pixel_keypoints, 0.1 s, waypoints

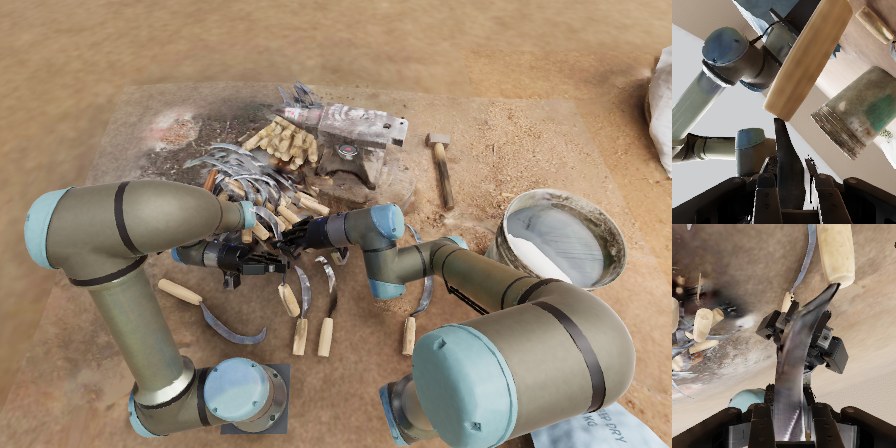R -145 42 885, -84 16 51, -31 63 -71, 26. L -138 110 919, 96 12 -25, 27 -22 94, 26. Camera 1197, 0 -52 -86

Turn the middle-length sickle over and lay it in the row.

R482515500445521490441529511 L407553501454556517441570483
